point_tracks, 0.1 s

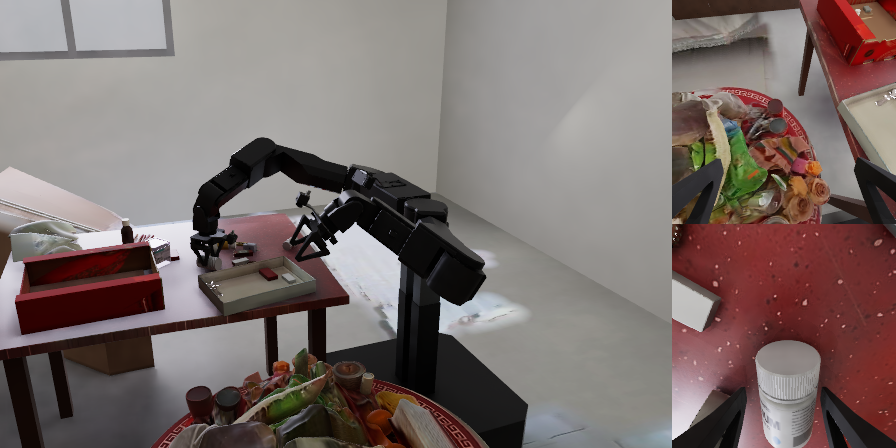R -407 113 1905, -1 93 36, -41 33 -85, 56. L -93 60 1429, -78 63 6, -19 -33 92, 99. Base. Camera 803, 0 -94 -34
0: (207.0, 224.5, 1.862)
1: (216.4, 254.8, 1.937)
2: (202.5, 263.7, 1.872)
10: (336.0, 217.6, 1.421)
11: (294.3, 240.0, 1.484)
12: (300.9, 258.4, 1.374)
base: (0.000, 0.000, 0.000)

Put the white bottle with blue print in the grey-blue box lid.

0: (206.8, 225.3, 1.863)
1: (216.3, 255.7, 1.939)
2: (202.0, 264.7, 1.872)
10: (336.0, 217.7, 1.421)
11: (294.3, 240.0, 1.484)
12: (300.9, 258.4, 1.374)
